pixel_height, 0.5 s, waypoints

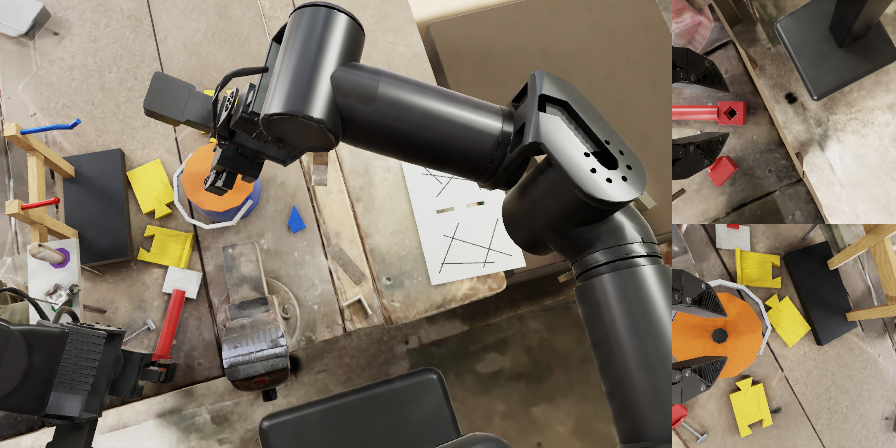R -173 773 286, -42 90 12, 26 -1 97, 42. L -270 835 3, 1 100 3, -98 1 21, 43. Camera 890, 0 97 25, 100 0 0

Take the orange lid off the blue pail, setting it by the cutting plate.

R216171101499500499499 L150366055500500500499
